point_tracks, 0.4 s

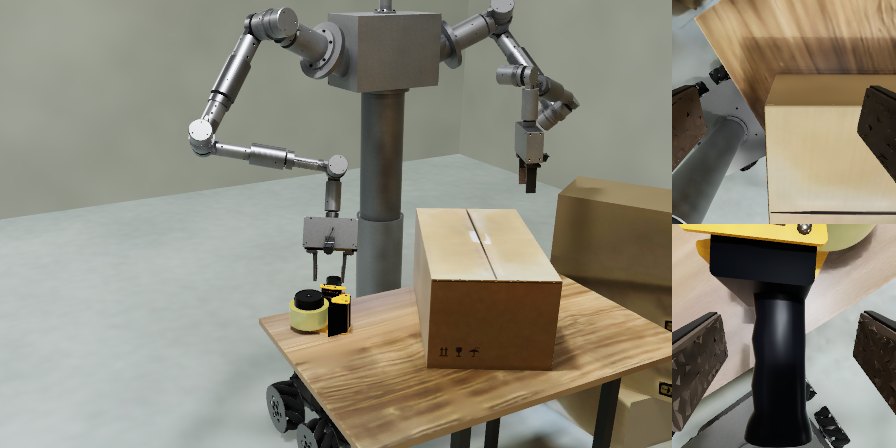R -19 145 1833, -5 99 -10, -99 -4 10, 67. L 530 -111 1872, 6 94 34, -4 34 -94, 78. Base. Camera 844, 0 -94 -34
0: (331.2, 233.3, 1.845)
1: (344.8, 278.0, 1.828)
2: (313.1, 276.5, 1.838)
10: (528.6, 141.5, 1.831)
11: (531.2, 189.0, 1.826)
12: (523.2, 179.0, 1.918)
base: (0.000, 0.000, 0.000)

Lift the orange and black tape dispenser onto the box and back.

0: (330.3, 246.4, 1.851)
1: (342.6, 291.0, 1.835)
2: (313.4, 289.5, 1.844)
10: (528.7, 141.6, 1.832)
11: (531.2, 189.1, 1.826)
12: (523.3, 179.1, 1.918)
